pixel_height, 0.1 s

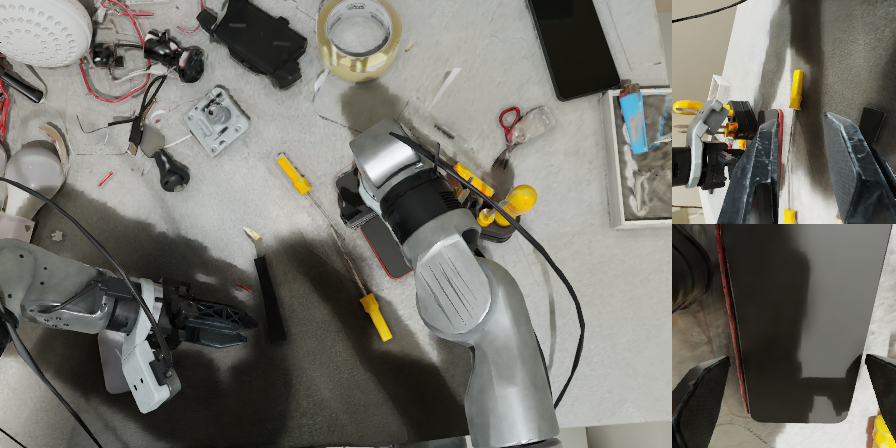R 54 809 172, 0 100 0, -86 0 -51, 74. L -95 717 22, 87 46 -17, -49 80 -34, 21. Camera 832, 0 98 18, 100 0 0

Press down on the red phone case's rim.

R382202028500500500501 L242330115500500500499
